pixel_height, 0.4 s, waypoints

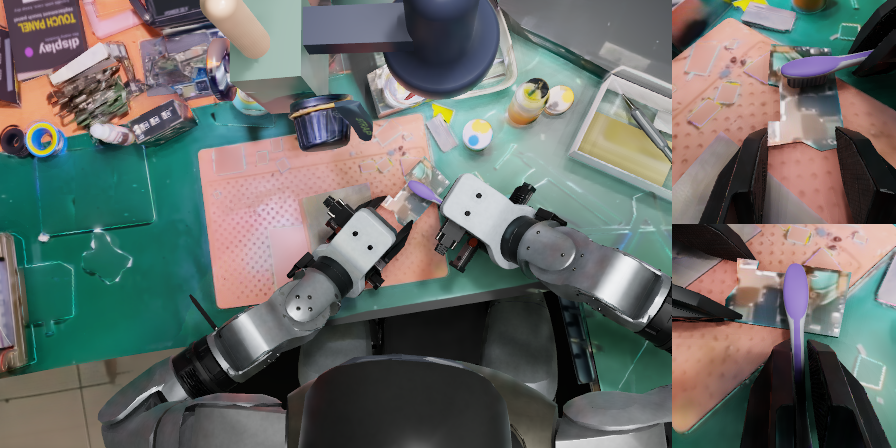R 18 847 44, -62 70 35, 54 5 84, 7. L -41 853 37, 54 59 60, 73 2 -68, 35. Camera 865, -13 99 3, 99 13 0

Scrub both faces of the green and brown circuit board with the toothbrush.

R459193020503502498493 L395214012499500500465
